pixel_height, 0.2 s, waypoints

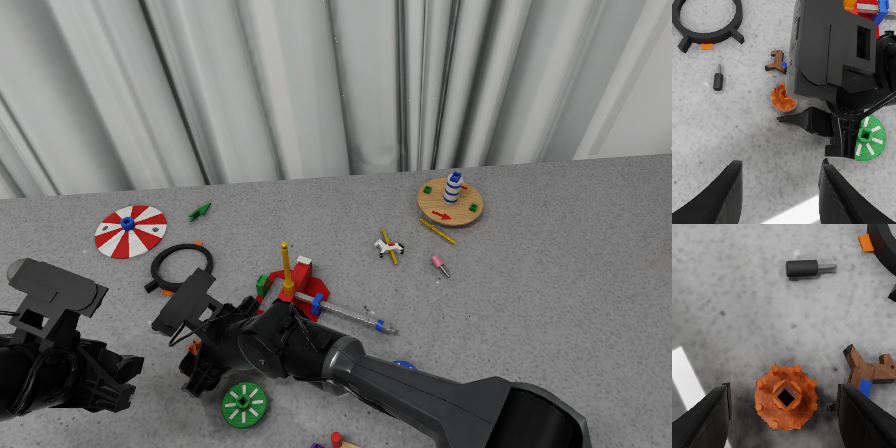R -187 623 315, -57 78 27, 43 -1 90, 55. L -236 473 228, 21 82 53, 93 0 -37, 38. Camera 654, 0 75 66, 100 0 0

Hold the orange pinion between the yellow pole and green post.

R200348029501501501501 L112359180500500500499
